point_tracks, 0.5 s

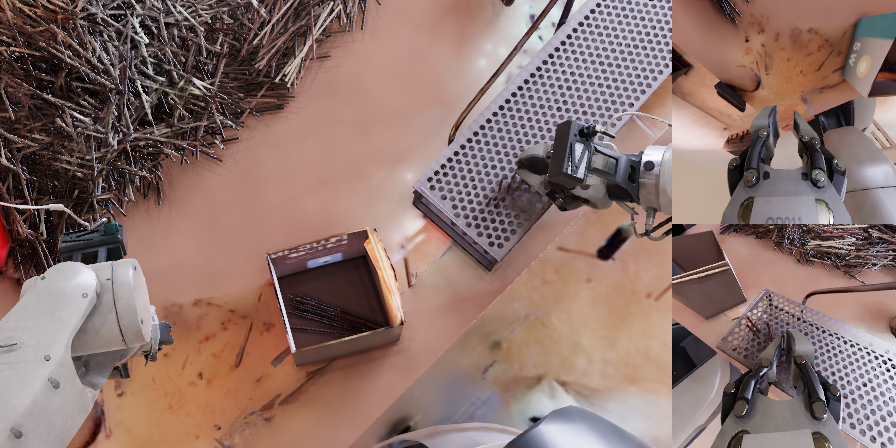R 225 -64 1328, -87 -9 49, 23 -94 25, 2. L -216 136 1190, 0 25 97, 98 -20 5, 20. Camera 1383, 0 -25 -97
0: (620.6, 177.3, 1.269)
1: (520.2, 179.4, 1.325)
2: (523.7, 162.2, 1.331)
10: (115.0, 333.2, 1.073)
11: (154.9, 346.1, 1.191)
12: (118.9, 353.7, 1.189)

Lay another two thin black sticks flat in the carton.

0: (636.1, 160.5, 1.207)
1: (530.2, 162.3, 1.263)
2: (533.5, 146.2, 1.268)
10: (115.1, 333.3, 1.073)
11: (155.3, 346.1, 1.191)
12: (118.4, 353.9, 1.189)
